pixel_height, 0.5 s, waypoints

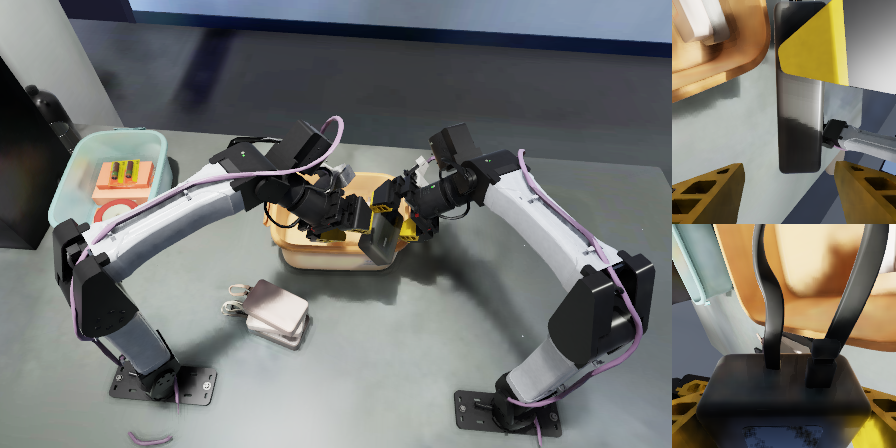R 113 639 454, -73 68 4, 66 73 -19, 71. L 47 600 401, 71 70 -4, 68 -70 -20, 58. Camera 863, 2 82 57, 100 -3 0

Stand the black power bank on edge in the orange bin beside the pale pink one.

R385220224500500500459 L368233255499500501501
